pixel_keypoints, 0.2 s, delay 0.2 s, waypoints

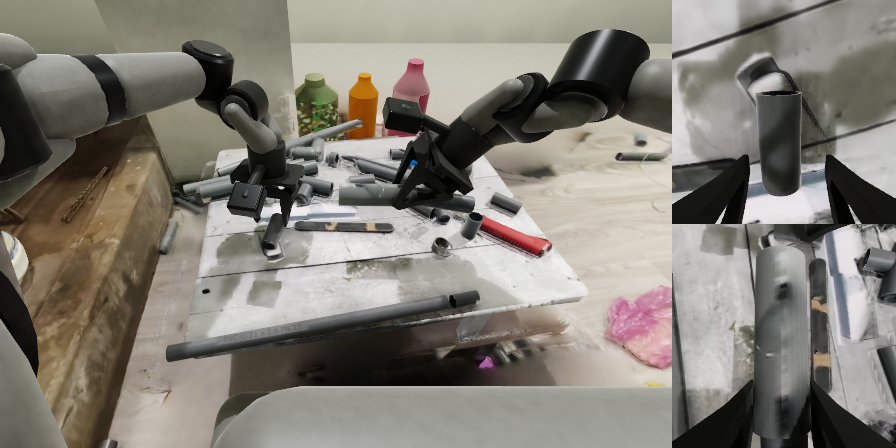R 93 -43 486, -61 55 57, 2 -71 70, 32. L -110 -11 571, -5 80 60, -99 -14 10, 47. Base. Camera 440, 0 -69 -72

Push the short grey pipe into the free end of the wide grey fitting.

R631373499563464523562451476 L430406519417495518456502517 B500500500
